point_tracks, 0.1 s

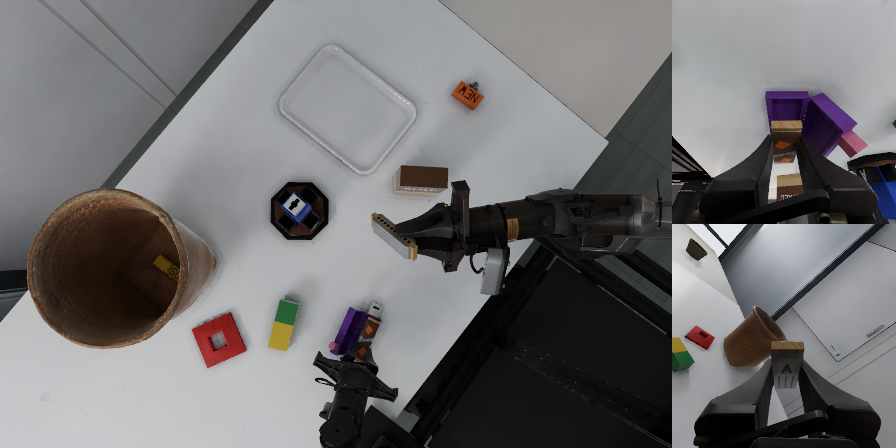R 100 20 617, -99 15 -2, -9 -71 -70, 26. L 49 258 873, 20 -38 90, -90 -43 2, 26. Camera 938, 0 -7 -100
0: (489.5, 225.3, 0.620)
1: (406.2, 248.6, 0.633)
2: (406.9, 226.4, 0.601)
10: (350.5, 396.8, 0.765)
11: (350.2, 347.7, 0.874)
12: (370.8, 357.5, 0.873)

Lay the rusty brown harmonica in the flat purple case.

0: (489.6, 225.5, 0.620)
1: (406.4, 242.7, 0.624)
2: (406.7, 233.0, 0.610)
10: (348.8, 396.8, 0.771)
11: (354.4, 350.6, 0.880)
12: (363.3, 354.9, 0.880)
